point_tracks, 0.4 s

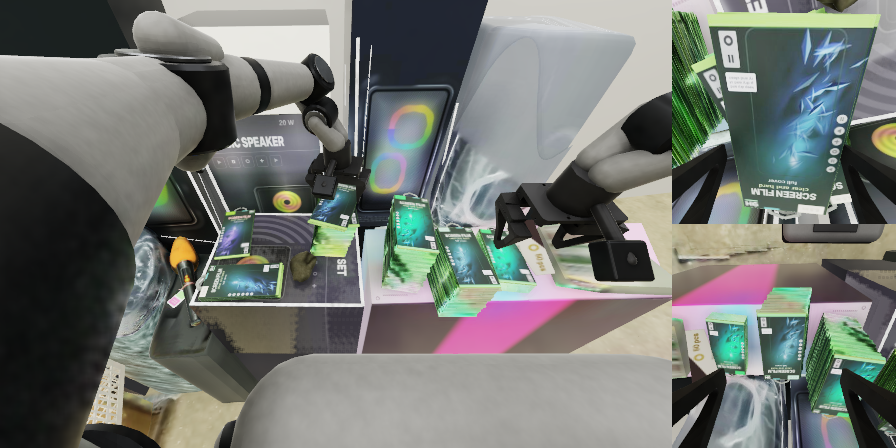R 296 27 392, 0 62 78, -100 0 0, 89. L 8 -67 609, 5 70 71, -96 -16 23, 89. Base. Camera 520, 0 -70 -72
0: (590.2, 182.6, 0.298)
1: (564.9, 241.2, 0.392)
2: (493.9, 241.5, 0.392)
10: (337.0, 149.8, 0.523)
11: (317.8, 192.5, 0.621)
12: (361.9, 198.8, 0.596)
base: (0.000, 0.000, 0.000)

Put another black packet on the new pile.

0: (590.4, 182.4, 0.298)
1: (565.1, 241.1, 0.392)
2: (494.0, 241.3, 0.392)
10: (342.7, 152.3, 0.524)
11: (319.5, 193.0, 0.621)
12: (364.0, 201.7, 0.600)
